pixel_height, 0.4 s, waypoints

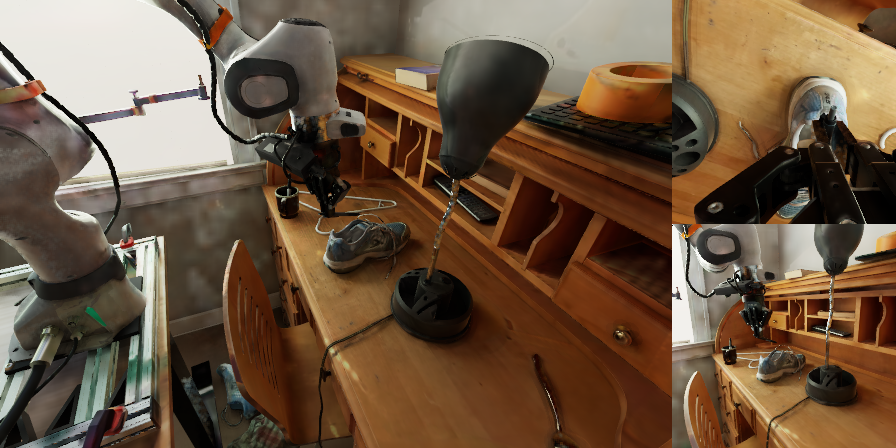R -17 360 576, 10 99 5, -68 3 73, 8. Camera 563, 0 57 82, 100 0 0

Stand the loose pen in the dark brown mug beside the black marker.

R303171223462494538492
